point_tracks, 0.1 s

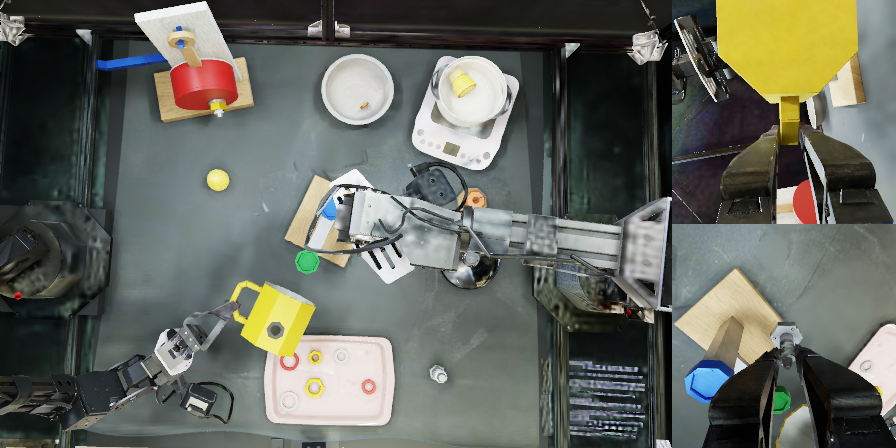R 51 17 708, 11 10 99, 48 86 -14, 11. L -161 128 728, 84 -54 10, -10 2 99, 13. Camera 860, 1 -9 -100
0: (365.9, 227.9, 0.589)
1: (364.7, 226.5, 0.710)
2: (374.7, 244.1, 0.706)
10: (164.3, 350.7, 0.716)
11: (233.3, 305.2, 0.744)
12: (230.8, 308.4, 0.711)

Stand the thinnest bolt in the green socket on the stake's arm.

0: (322.7, 247.2, 0.555)
1: (324.5, 244.5, 0.676)
2: (332.3, 256.1, 0.674)
10: (164.3, 350.8, 0.716)
11: (232.8, 305.9, 0.738)
12: (231.2, 307.9, 0.718)
